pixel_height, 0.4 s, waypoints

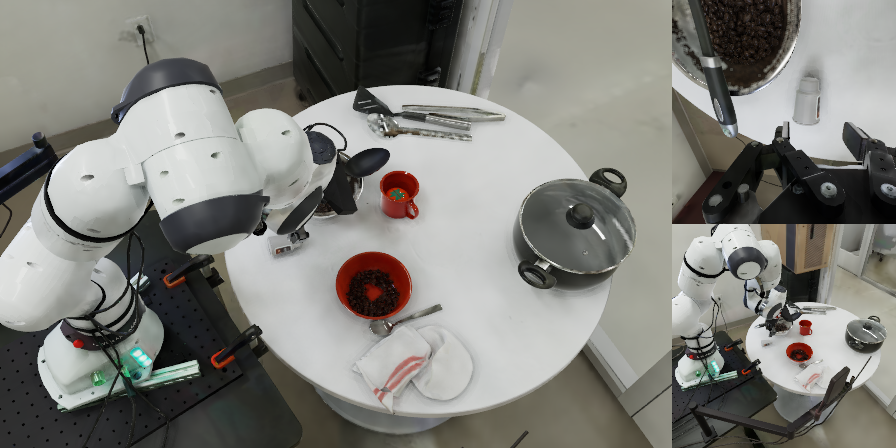R -100 1147 756, -20 96 18, 28 23 -93, 58. Camera 1272, 0 83 55, 100 0 0

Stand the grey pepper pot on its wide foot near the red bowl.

R283237059491474520510
